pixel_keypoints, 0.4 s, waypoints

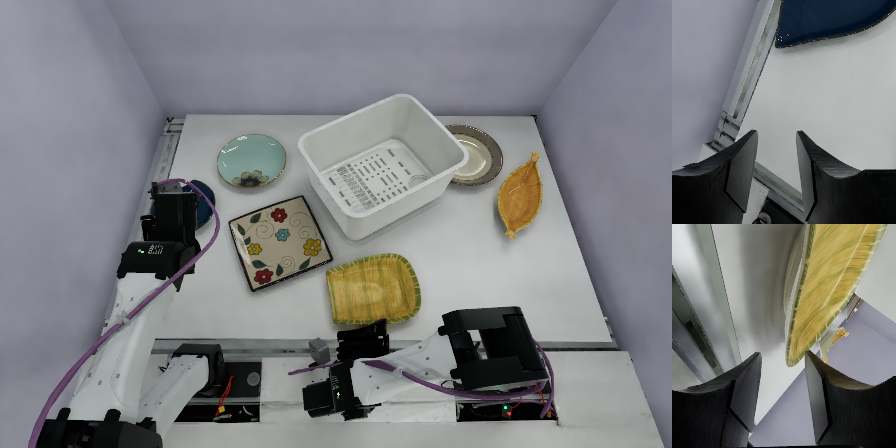R 96 233 815, 9 -36 93, -12 -93 -35, 37. L -354 56 775, -55 -12 83, 83 -14 54, 34. Camera 863, 0 -50 -87

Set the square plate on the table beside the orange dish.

R525683401516639417513601406 L342555498341535495317541499
